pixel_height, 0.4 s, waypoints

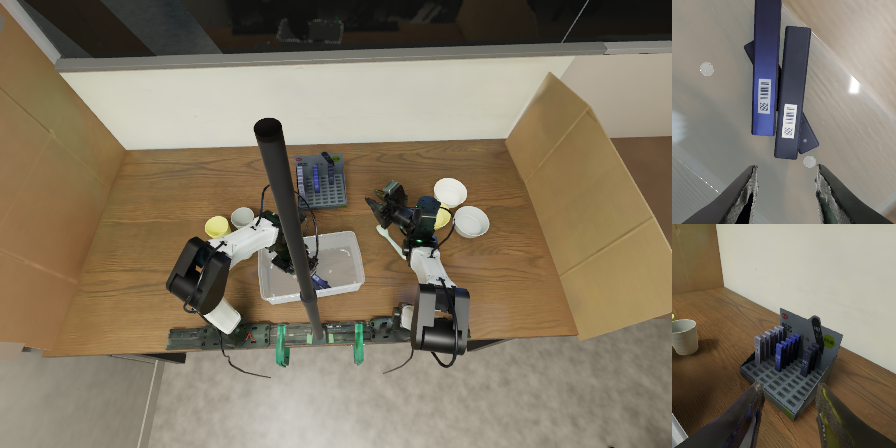R 106 773 516, -72 12 69, 69 -7 72, 33. L -119 948 357, 26 95 -16, -60 3 -80, 37. Camera 1007, 0 88 48, 100 0 0

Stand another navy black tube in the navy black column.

R373200233504497498501 L300269055502502501499
